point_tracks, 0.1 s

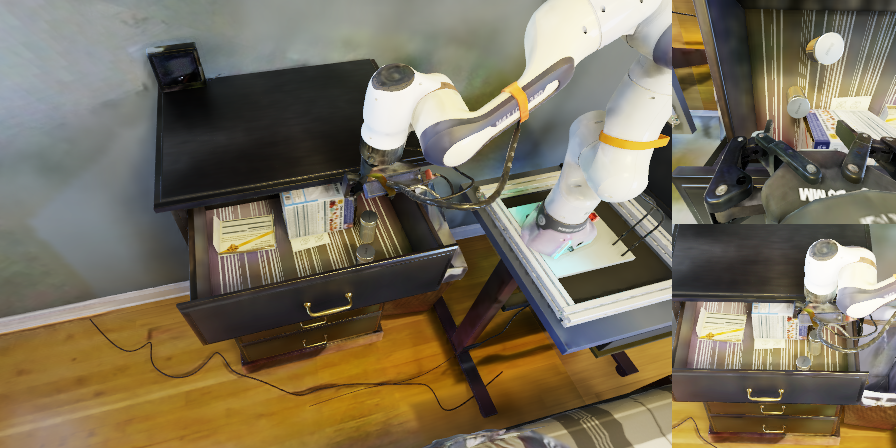R 87 -57 926, -2 55 84, -97 20 -16, 88. Camera 658, 2 -61 -79
0: (377.8, 166.6, 0.825)
1: (393.6, 196.0, 0.934)
2: (350.5, 204.6, 0.917)

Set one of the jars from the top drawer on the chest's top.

0: (377.8, 178.8, 0.857)
1: (392.3, 206.3, 0.966)
2: (350.6, 214.2, 0.948)
